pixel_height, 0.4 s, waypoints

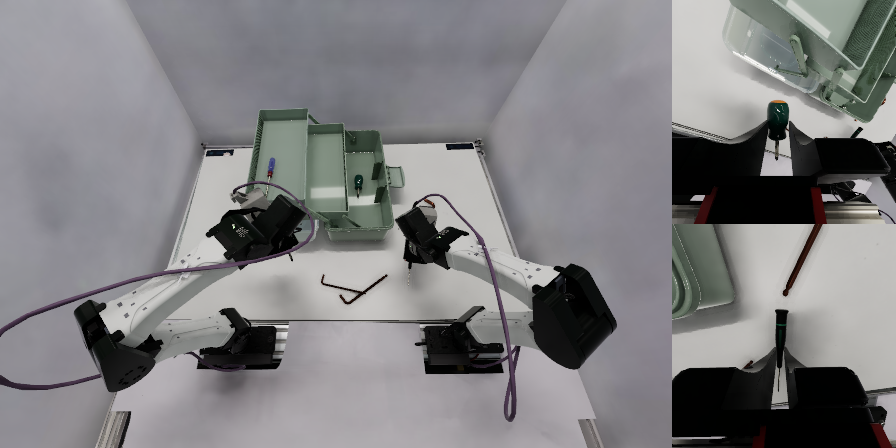R 214 788 355, 7 85 52, 99 0 -14, 11. L -149 653 336, -10 77 63, 87 -24 44, 31. Camera 854, -2 86 51, 100 2 0

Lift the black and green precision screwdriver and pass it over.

R412254066500500500493 L336215237495509507490
